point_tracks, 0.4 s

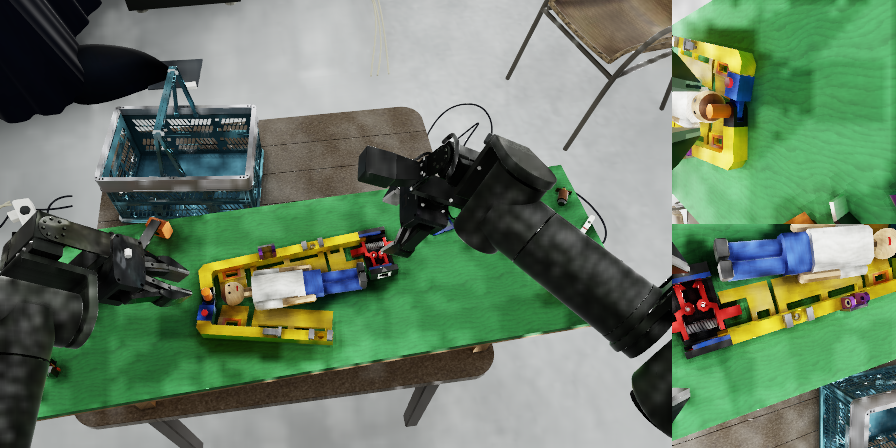R 86 5 857, -45 37 82, 6 -90 43, 84. L -239 92 791, 62 29 73, -25 -81 54, 27. Camera 937, 0 -55 -84
0: (432.6, 197.0, 0.758)
1: (388.4, 256.4, 0.834)
2: (389.3, 199.0, 0.879)
10: (102.8, 266.1, 0.704)
11: (176.5, 271.4, 0.804)
12: (179.2, 298.6, 0.778)

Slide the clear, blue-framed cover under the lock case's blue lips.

0: (468.9, 211.0, 0.762)
1: (403.8, 238.5, 0.848)
2: (425.2, 200.1, 0.880)
10: (103.1, 266.1, 0.704)
11: (176.7, 271.1, 0.804)
12: (179.4, 298.9, 0.778)
